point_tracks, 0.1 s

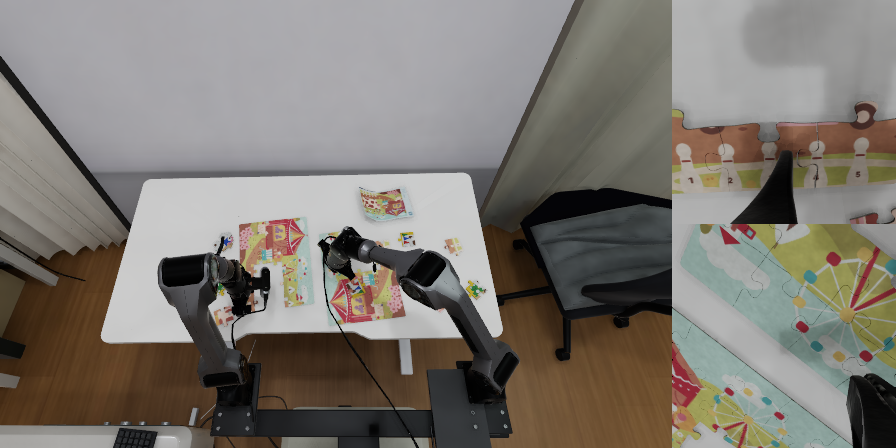R -10 129 1179, -16 35 92, 67 73 -17, 0. L -273 230 1165, 2 49 87, 12 86 -49, 70. Camera 1144, -2 -50 -87
0: (339.3, 255.1, 1.068)
1: (330.7, 263.6, 1.181)
2: (335.0, 268.4, 1.177)
10: (236.8, 285.5, 1.061)
11: (246.4, 314.0, 1.143)
12: (246.3, 285.6, 1.187)

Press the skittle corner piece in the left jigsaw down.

0: (331.2, 252.6, 1.082)
1: (320.5, 258.9, 1.194)
2: (325.2, 263.3, 1.193)
10: (236.6, 285.1, 1.058)
11: (246.5, 307.0, 1.151)
12: (246.3, 291.6, 1.175)
